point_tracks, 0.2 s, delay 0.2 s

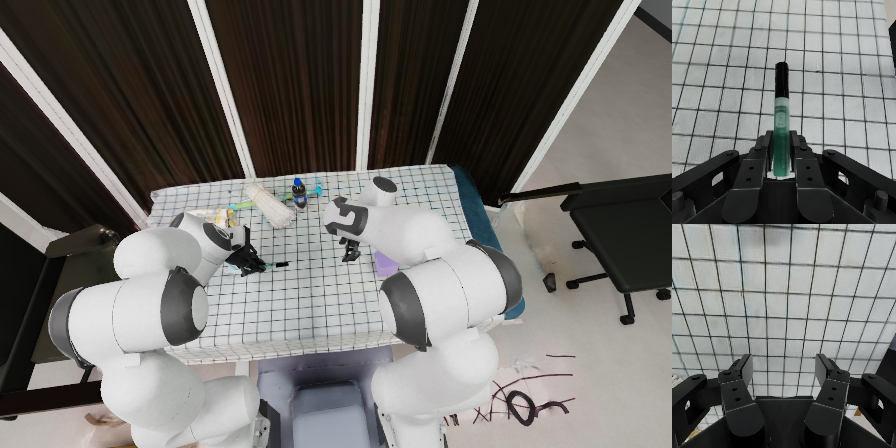R 28 86 1169, -31 58 75, 13 81 -57, 58. L -252 138 1177, 52 43 74, 15 80 -57, 15. Camera 1167, -2 -57 -82
0: (357.2, 229.5, 1.078)
1: (342.7, 240.2, 1.191)
2: (346.1, 260.6, 1.146)
10: (233.5, 252.3, 1.088)
11: (260.2, 270.3, 1.167)
12: (259.9, 261.1, 1.187)

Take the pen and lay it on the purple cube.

0: (343.8, 230.4, 1.075)
1: (326.4, 241.9, 1.179)
2: (328.9, 260.1, 1.139)
10: (253.3, 249.3, 1.090)
11: (278.4, 265.8, 1.173)
12: (278.1, 260.5, 1.185)
